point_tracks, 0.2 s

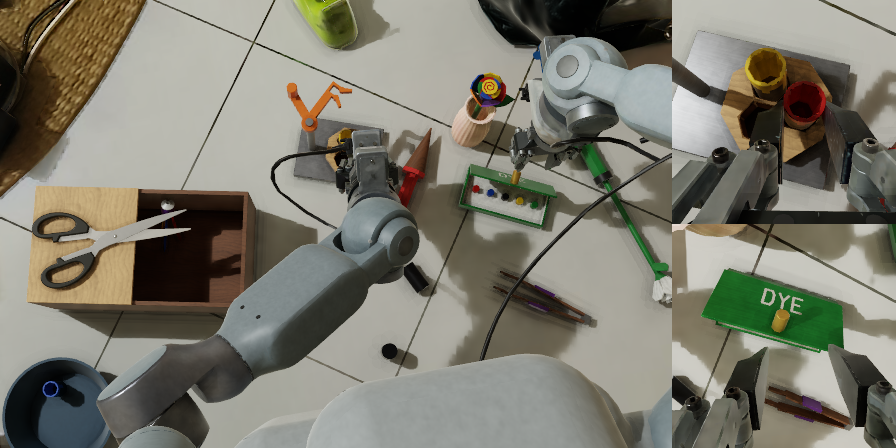R 289 -84 1329, 1 29 96, 100 -8 2, 41. L 40 -113 1424, -6 -43 90, 100 -9 2, 23. Camera 1435, 0 -17 -99
0: (550.9, 135.4, 1.214)
1: (512.2, 168.3, 1.328)
2: (553.7, 164.9, 1.329)
10: (368.3, 182.1, 1.316)
11: (375.4, 151.2, 1.425)
12: (347.9, 153.6, 1.424)

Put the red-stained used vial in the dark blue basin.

0: (550.9, 135.2, 1.214)
1: (512.1, 168.2, 1.328)
2: (553.8, 164.8, 1.329)
10: (369.4, 178.1, 1.289)
11: (369.1, 147.6, 1.398)
12: (356.2, 148.7, 1.397)
